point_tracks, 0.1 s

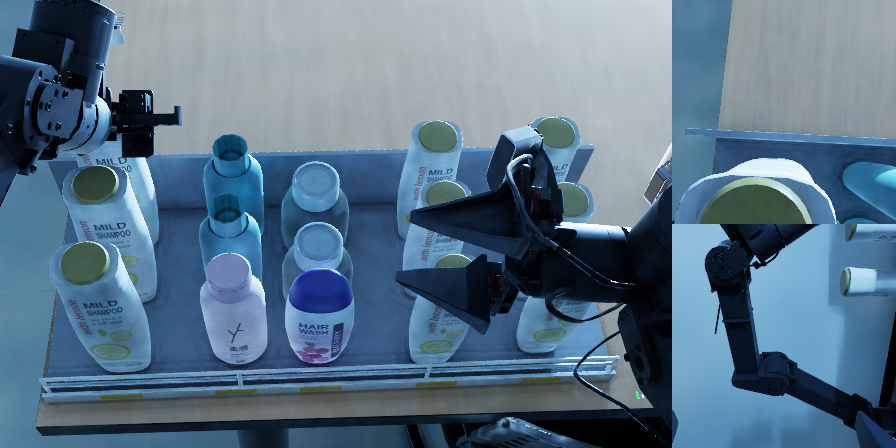R 64 21 631, -100 -8 0, -4 52 85, 85. L -227 -91 822, -7 -4 100, 100 -3 7, 46. Camera 872, 4 -52 -85
0: (581.8, 264.6, 0.632)
1: (431.5, 214.9, 0.587)
2: (413.1, 284.2, 0.676)
10: (71.8, 120.7, 0.702)
11: (136.3, 129.8, 0.824)
12: (67.0, 131.4, 0.820)

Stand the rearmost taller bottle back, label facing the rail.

0: (582.0, 264.7, 0.632)
1: (431.7, 214.9, 0.586)
2: (413.1, 284.2, 0.676)
10: (70.6, 120.6, 0.703)
11: (110.9, 124.5, 0.823)
12: (88.2, 125.2, 0.821)
